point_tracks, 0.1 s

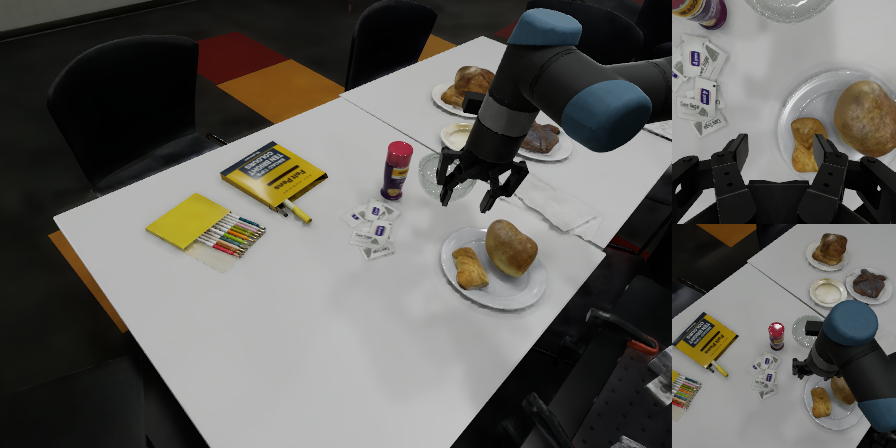R 220 -40 739, -14 70 70, 98 17 2, 58. Camera 608, 7 -70 -71
0: (493.6, 142.1, 0.654)
1: (443.1, 196.7, 0.738)
2: (488.2, 204.8, 0.740)

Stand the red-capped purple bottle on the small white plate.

0: (449.2, 97.6, 0.708)
1: (408.9, 154.0, 0.793)
2: (451.6, 161.0, 0.792)
